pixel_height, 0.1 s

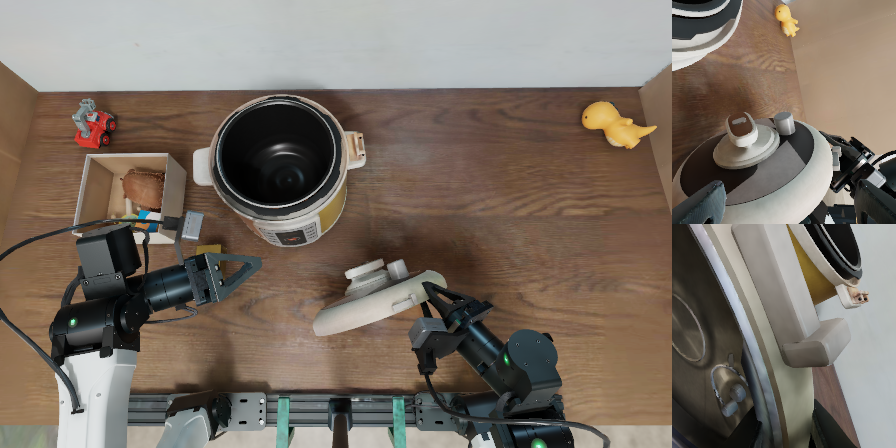R 143 626 63, -55 37 74, 30 -75 60, 19. L -137 565 98, 89 31 34, 38 -91 -17, 61. Camera 858, -1 96 27, 100 1 0

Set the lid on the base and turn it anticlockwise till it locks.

R425291275519491493481 L251265291499500500501
